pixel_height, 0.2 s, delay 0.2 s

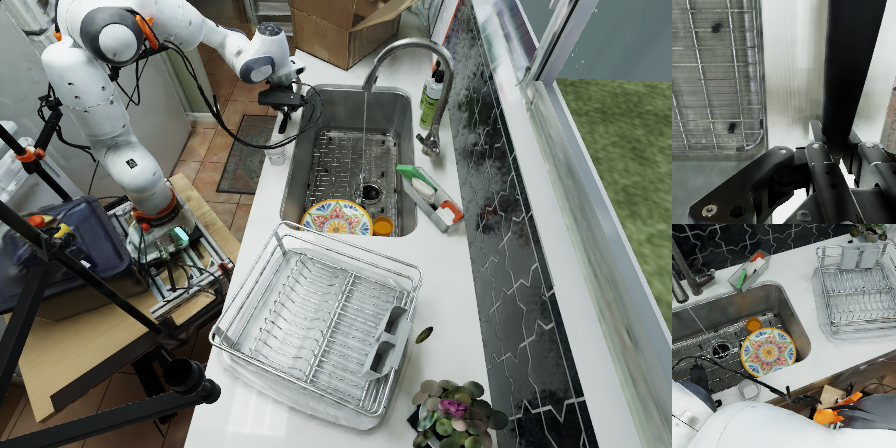R -190 833 1067, 0 99 16, -100 -1 9, 17. Camera 849, -1 82 57, 100 1 0

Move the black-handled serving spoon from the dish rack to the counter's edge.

R287115015503500498483
